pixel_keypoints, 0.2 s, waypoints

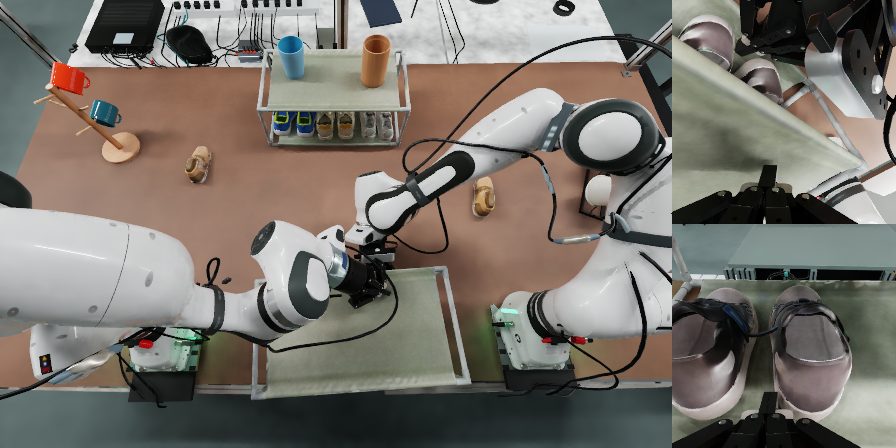R 114 204 888, 8 95 29, -100 9 -3, 0. L 120 162 712, 70 39 61, 52 -85 -5, 0. Camera 932, -1 -35 -94

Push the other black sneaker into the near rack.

R537547490543601493533602494 L516581513549595515545605514
